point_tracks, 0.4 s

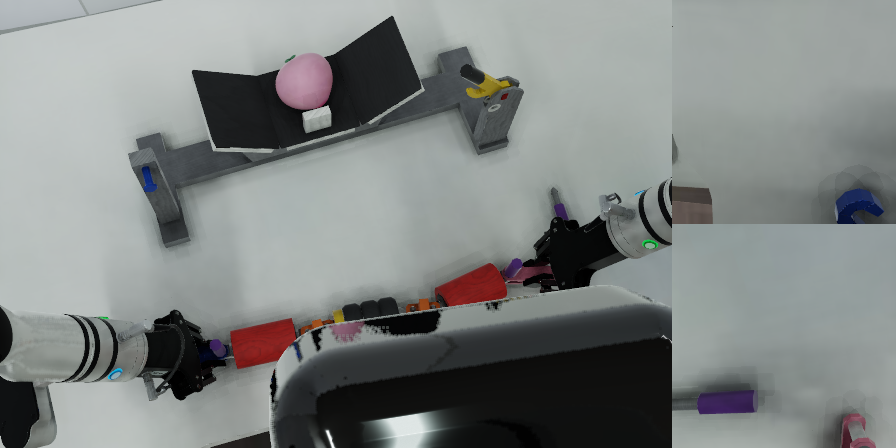R 222 55 944, -48 35 80, 4 93 -37, 13. L -136 143 909, 45 17 87, -33 -88 35, 16. Camera 922, 0 -37 -93
0: (615.1, 237.7, 0.848)
1: (532.8, 259.8, 0.951)
2: (536.6, 287.4, 0.938)
10: (135.7, 351.9, 0.805)
11: (204.8, 341.2, 0.916)
12: (214.2, 372.0, 0.903)

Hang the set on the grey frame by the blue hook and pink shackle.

0: (611.2, 229.7, 0.849)
1: (531.4, 261.7, 0.949)
2: (534.9, 278.5, 0.941)
10: (134.9, 349.0, 0.805)
11: (206.9, 347.0, 0.913)
12: (211.5, 364.4, 0.906)
